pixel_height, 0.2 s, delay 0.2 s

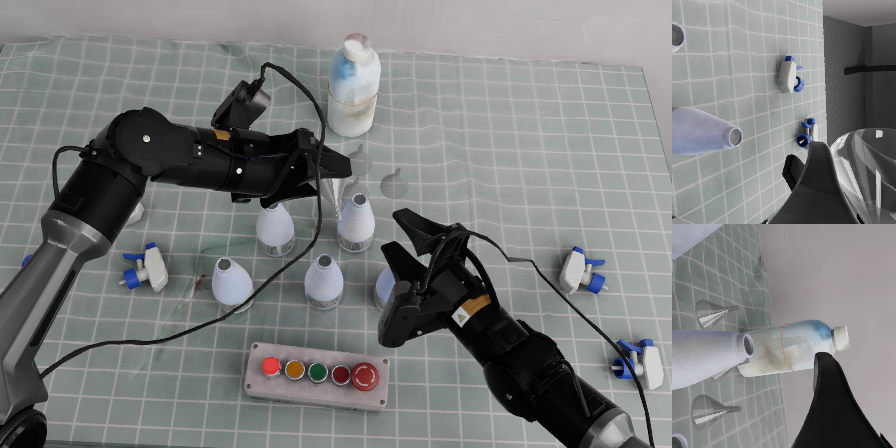R 91 622 294, -54 23 81, 18 -91 38, 46. L 5 551 332, 82 53 21, 55 -83 -6, 46. Camera 861, 3 90 44, 100 -3 0

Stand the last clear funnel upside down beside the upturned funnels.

R406253263528489506501 L362193274474495494494
